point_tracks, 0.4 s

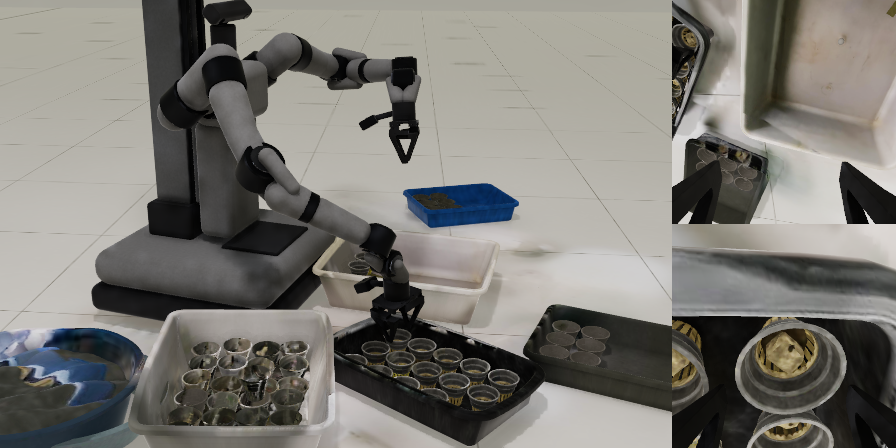R 142 238 1741, 9 91 41, 66 -36 65, 67. L 171 -163 1907, 5 99 15, 16 -16 97, 67. Camera 893, 0 -94 -34
0: (396.2, 283.5, 1.691)
1: (387.1, 339.3, 1.713)
2: (410.9, 321.6, 1.770)
10: (403.7, 108.3, 1.889)
11: (406.9, 156.4, 1.949)
12: (404.4, 159.0, 1.865)

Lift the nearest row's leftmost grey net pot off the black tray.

0: (397.1, 294.0, 1.708)
1: (387.6, 349.0, 1.730)
2: (411.2, 331.0, 1.788)
10: (416.6, 126.7, 1.920)
11: (400.7, 174.9, 1.957)
12: (411.8, 172.7, 1.870)
